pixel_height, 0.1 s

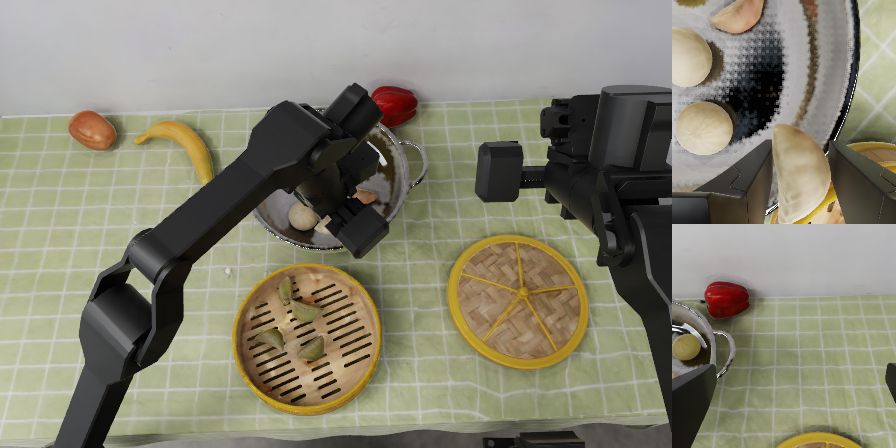R 241 517 334, -2 65 76, 100 0 2, 86. L -3 683 330, 19 98 9, 65 -6 -76, 27. Camera 806, -1 91 42, 100 1 0

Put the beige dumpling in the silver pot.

R541152289500500500500 L340202091500483493497
